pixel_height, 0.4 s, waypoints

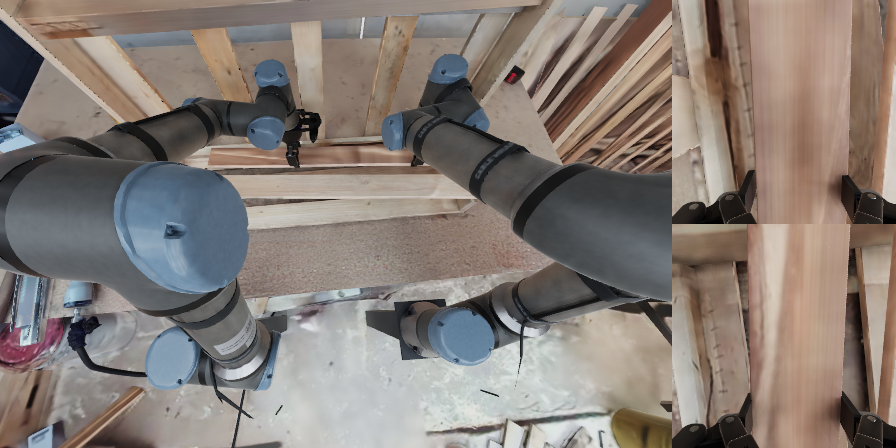R 284 669 494, 7 100 -1, -2 -1 -100, 73. L -115 697 502, 7 100 0, -1 0 -100, 73. Camera 761, 3 94 34, 100 -3 0

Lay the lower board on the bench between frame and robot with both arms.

R415155125501499502459 L294156102500500501460
